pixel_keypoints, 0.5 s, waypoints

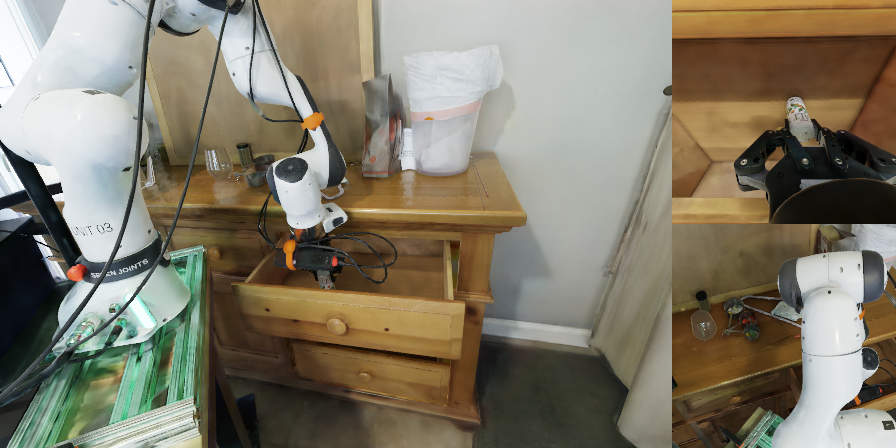R -28 141 876, 17 73 66, -96 -3 29, 42. Camera 349, -10 -88 -46

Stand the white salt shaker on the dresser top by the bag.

R477513478491563487483561474
